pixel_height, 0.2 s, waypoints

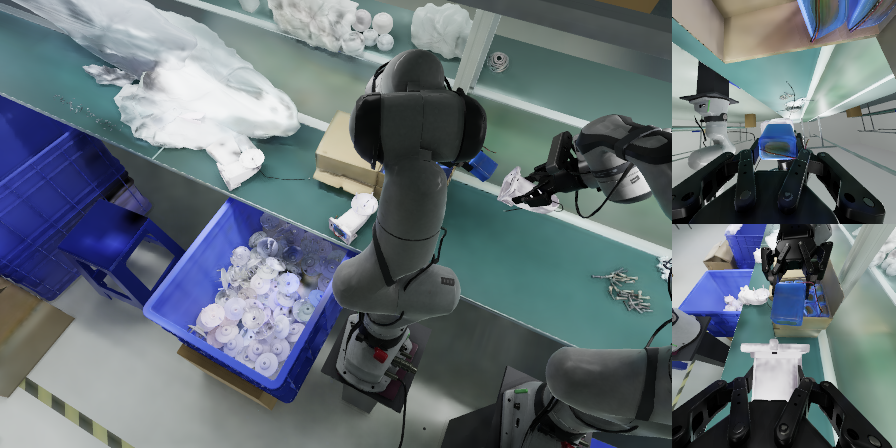R 496 881 632, -53 81 26, 45 1 89, 64. L 379 851 716, 80 33 -51, 56 -10 82, 58. Camera 1528, 0 86 51, 100 0 0

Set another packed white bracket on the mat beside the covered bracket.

R520187653503502503460 L479162688488487499459
